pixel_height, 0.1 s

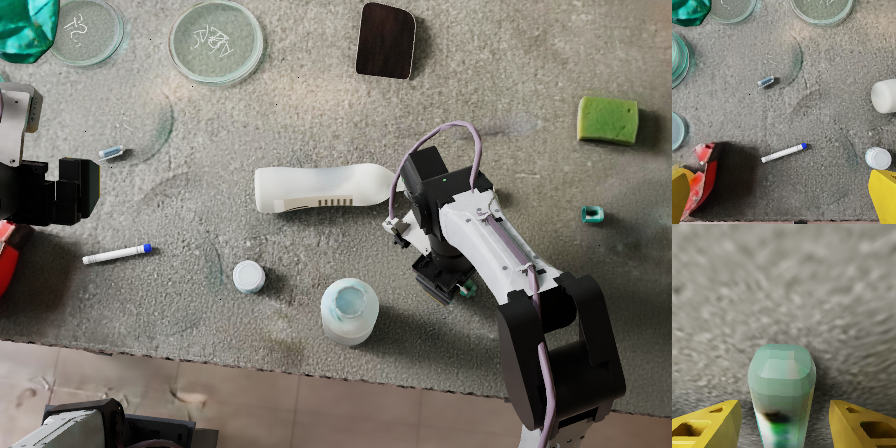R 174 1032 210, 20 96 -18, 67 0 75, 44. L -320 731 263, 4 86 51, 99 1 -10, 94. Camera 1049, 0 96 27, 100 0 0

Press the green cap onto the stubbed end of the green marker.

R457275023500500500501 L048171314497507500500
